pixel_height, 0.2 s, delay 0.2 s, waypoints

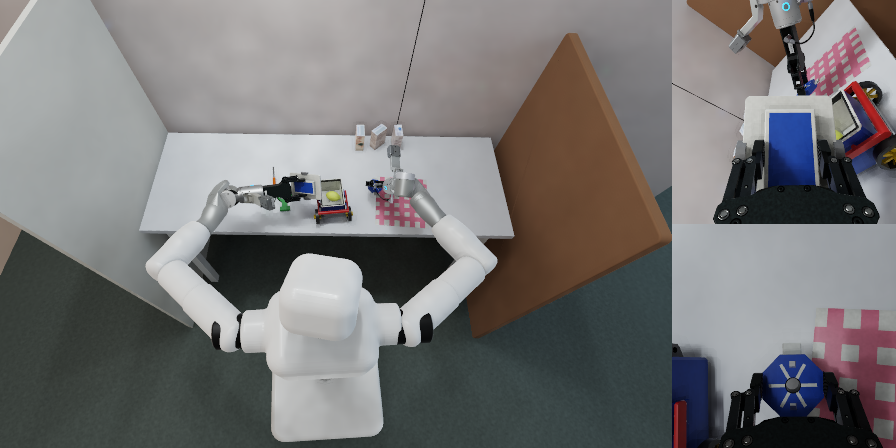R 167 1169 785, -23 81 55, 97 25 5, 56. L -110 1069 704, 97 11 22, 5 79 -62, 48. Camera 1245, 1 89 46, 100 -1 0

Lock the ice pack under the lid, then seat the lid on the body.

R368187113513476523459 L304188176408491477456
